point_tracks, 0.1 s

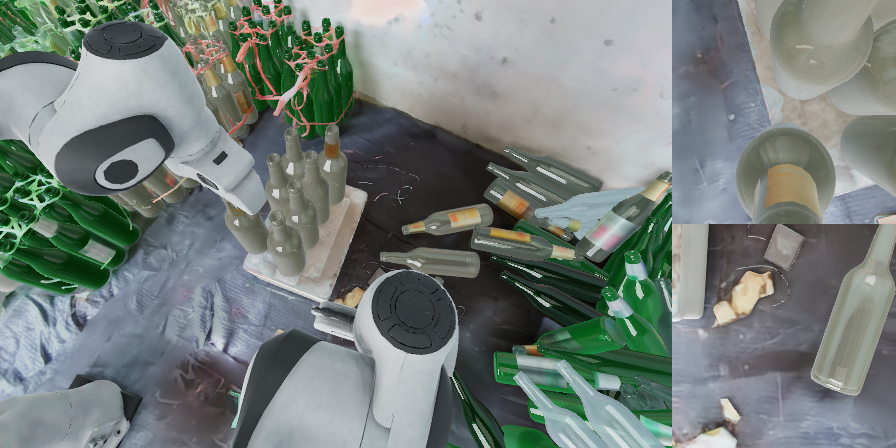R 67 188 510, 1 42 91, 96 26 -13, 78. L -202 -57 550, -1 42 91, 83 51 -22, 53. Camera 866, 0 -41 -91
0: (386.9, 330.6, 0.401)
1: (348.4, 329.5, 0.516)
2: (406.3, 347.6, 0.503)
10: (194.7, 148.3, 0.441)
11: (237.8, 201.7, 0.541)
12: (206.9, 181.9, 0.558)

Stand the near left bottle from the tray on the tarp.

10: (200.1, 155.0, 0.456)
11: (241.2, 205.5, 0.557)
12: (210.9, 186.0, 0.573)
